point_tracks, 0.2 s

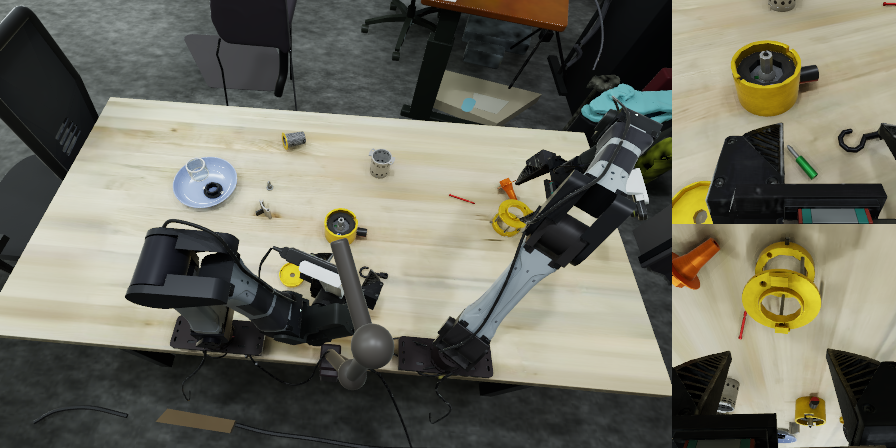R 453 -57 875, -32 36 88, -9 91 -41, 92. L 33 93 848, 38 -56 73, 91 36 -19, 93. Camera 846, 2 -50 -87
0: (570.2, 176.0, 0.770)
1: (523.4, 179.9, 0.898)
2: (529.0, 221.4, 0.852)
10: (329.7, 301.5, 0.760)
11: (372.9, 273.7, 0.837)
12: (328.0, 254.9, 0.859)

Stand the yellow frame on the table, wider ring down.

0: (571.6, 178.7, 0.783)
1: (525.5, 183.7, 0.912)
2: (530.0, 223.9, 0.861)
10: (329.6, 301.5, 0.761)
11: (372.8, 273.7, 0.838)
12: (327.9, 254.9, 0.860)
